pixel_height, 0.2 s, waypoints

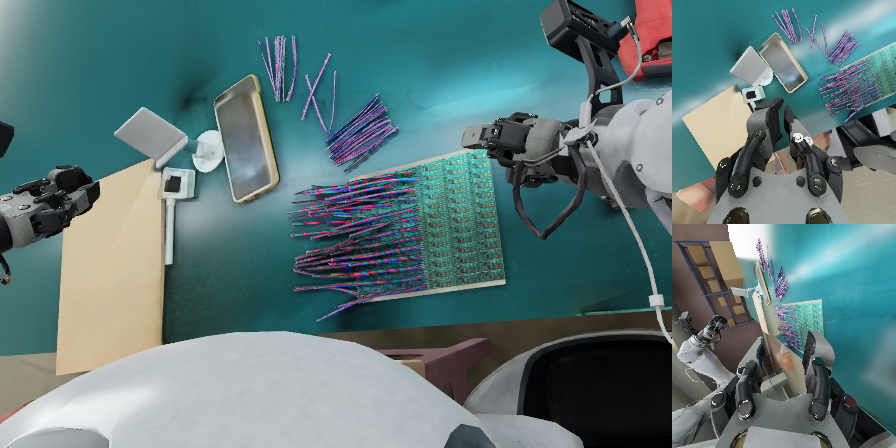R -224 614 181, -83 47 29, 45 88 -15, 55. L -682 482 167, 18 85 50, 94 0 -34, 0. Camera 723, -55 82 16, 83 56 0

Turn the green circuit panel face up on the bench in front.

done
